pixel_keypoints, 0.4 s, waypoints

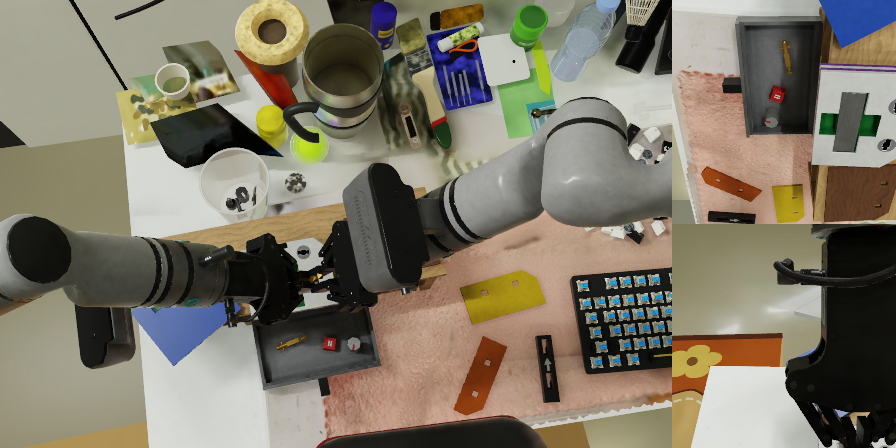R -14 57 768, -61 33 72, -20 -94 26, 11. L -36 60 771, 59 10 80, -19 -95 26, 5. Camera 989, 0 -27 -96

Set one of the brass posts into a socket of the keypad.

R563526501488593502484566498 L385579499464573499468600500
